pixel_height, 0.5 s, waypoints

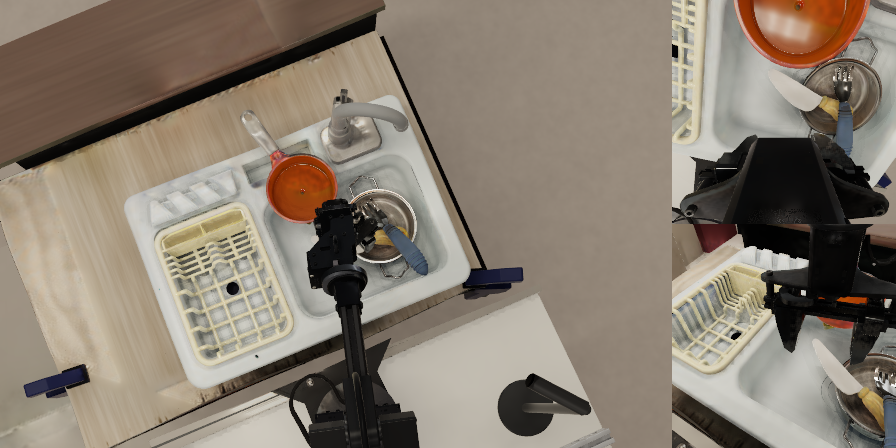R 7 1307 181, 6 99 -9, 79 1 61, 47. Camera 1444, 0 99 17, 100 0 0

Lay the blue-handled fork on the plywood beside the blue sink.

R396246122486495488497
